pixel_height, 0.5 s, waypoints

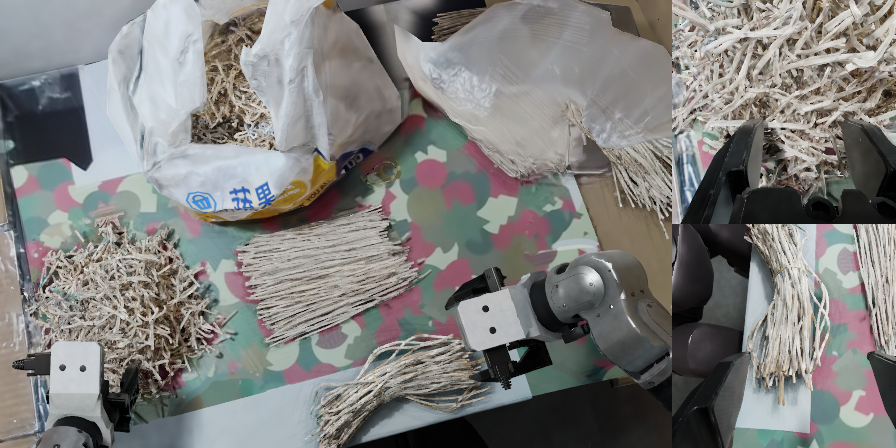R 131 883 120, -56 81 -17, -29 0 96, 69. L -240 943 96, 6 76 65, 100 -1 -8, 43. Camera 989, 0 97 26, 100 0 0

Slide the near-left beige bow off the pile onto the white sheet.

R466339105500500500500 L111366046501500500489
